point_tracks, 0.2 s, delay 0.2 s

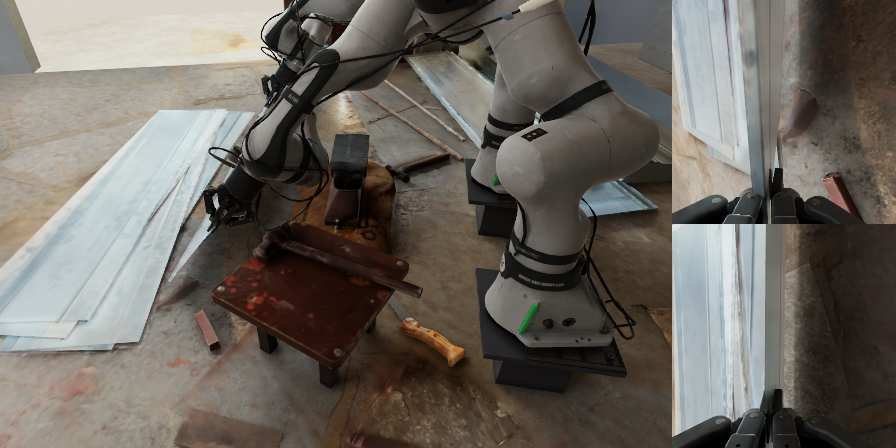R -233 -415 1567, -55 56 62, 82 49 30, 5. L -284 7 1044, -61 70 37, 79 52 33, 6. Camera 829, -1 -80 -60
0: (285.4, 77.8, 1.493)
1: (265.5, 102.0, 1.563)
2: (271.8, 106.1, 1.571)
10: (240.7, 189.3, 0.999)
11: (218.0, 230.0, 1.048)
12: (208.1, 224.3, 1.040)

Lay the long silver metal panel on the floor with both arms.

0: (284.9, 79.4, 1.498)
1: (265.3, 103.5, 1.569)
2: (270.2, 106.8, 1.575)
10: (239.2, 194.0, 1.008)
11: (216.1, 233.5, 1.058)
12: (208.4, 229.1, 1.051)
